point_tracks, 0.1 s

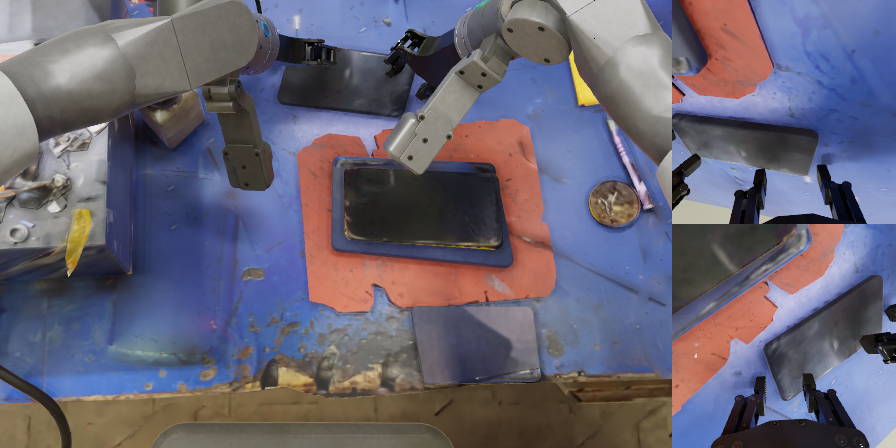R 79 -154 931, -38 8 92, -80 -52 -28, 35. L -39 -179 931, 28 -11 95, -96 -8 28, 49. Camera 875, 3 -27 -96
0: (468.4, 49.7, 0.820)
1: (430.1, 93.8, 0.939)
2: (390.3, 64.6, 0.923)
10: (258.2, 47.7, 0.817)
11: (269.6, 55.9, 0.941)
12: (330.6, 57.4, 0.922)

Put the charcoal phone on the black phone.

0: (467.0, 53.0, 0.825)
1: (429.2, 96.6, 0.943)
2: (389.8, 67.6, 0.928)
10: (258.8, 48.5, 0.822)
11: (269.2, 56.2, 0.945)
12: (331.0, 57.7, 0.926)
